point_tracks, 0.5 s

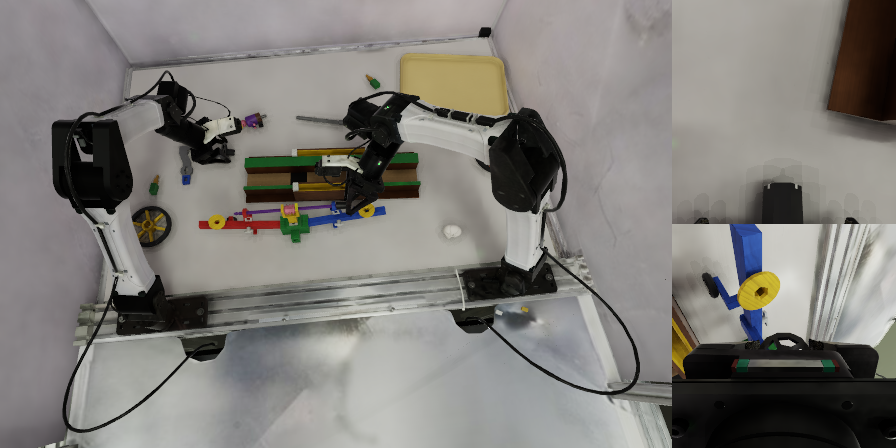R 31 -45 838, -44 75 50, 5 58 -82, 45. L -300 -195 1005, 49 20 85, 24 91 -35, 58. Camera 885, -2 -36 -93
0: (376.2, 159.3, 0.778)
1: (348.8, 196.3, 0.865)
2: (351.0, 211.8, 0.811)
10: (187.9, 133.7, 0.903)
11: (226.8, 164.0, 0.992)
12: (222.8, 139.6, 1.019)

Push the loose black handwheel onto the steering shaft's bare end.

0: (376.2, 159.3, 0.778)
1: (349.6, 201.4, 0.847)
2: (350.3, 206.2, 0.830)
10: (187.9, 133.7, 0.903)
11: (226.0, 159.5, 0.997)
12: (223.5, 143.9, 1.014)
